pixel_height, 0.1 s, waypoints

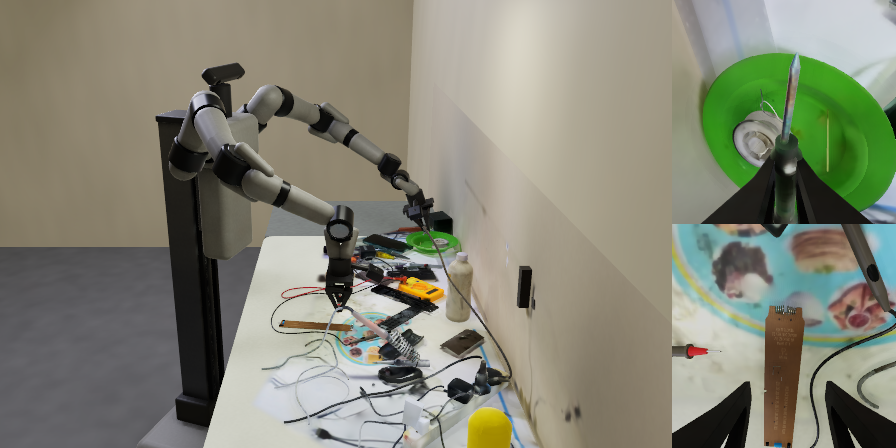R 9 751 1468, -1 100 5, -7 5 -100, 47. L 302 748 2006, 34 94 -7, -92 35 19, 12. Camera 827, 0 34 94, 100 0 0

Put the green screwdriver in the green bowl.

R340305070496506499501 L427229078500500500488
